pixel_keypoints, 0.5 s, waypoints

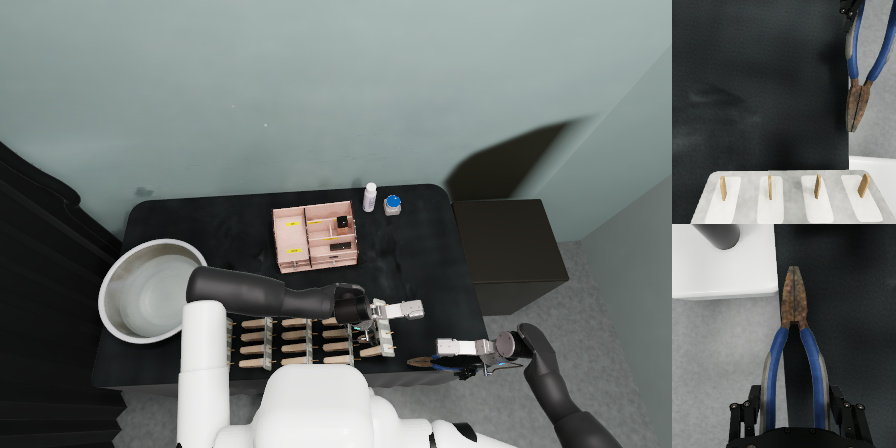R 348 395 1050, -28 45 85, 3 -88 48, 65. L 111 307 1068, 30 42 86, 11 88 -47, 62. Camera 1227, 0 -47 -88

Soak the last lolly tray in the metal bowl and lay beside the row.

R645695500620724503618684498 L537653544545675549543655531
